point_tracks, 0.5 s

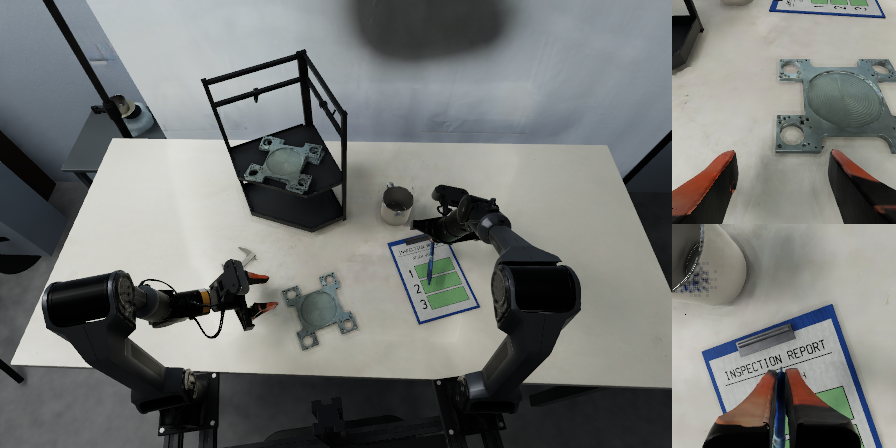R 246 32 967, -14 25 96, 98 17 10, 9. L -165 164 925, 79 0 62, 38 79 -48, 64. Camera 920, -2 -52 -86
0: (454.9, 225.0, 0.852)
1: (428.8, 235.7, 0.966)
2: (439.6, 237.6, 0.969)
10: (218.3, 298.3, 0.851)
11: (272.4, 308.0, 0.904)
12: (262.0, 277.3, 0.945)

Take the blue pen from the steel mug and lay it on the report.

0: (440.5, 223.7, 0.894)
1: (426.7, 249.4, 0.994)
2: (434.3, 248.6, 0.995)
10: (218.3, 298.3, 0.851)
11: (272.5, 308.1, 0.904)
12: (261.9, 277.0, 0.945)
